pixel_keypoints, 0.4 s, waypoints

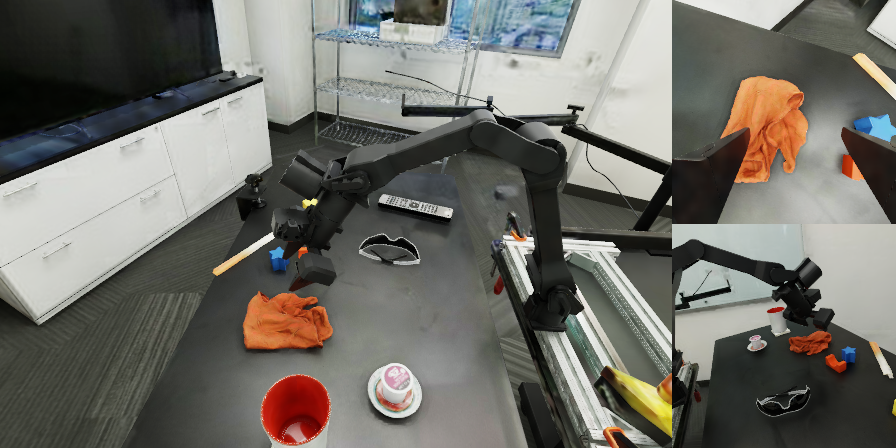R -87 87 676, -54 74 40, -25 -59 77, 83. Camera 581, 0 -79 -61

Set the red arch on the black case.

R515478666481556668481508660
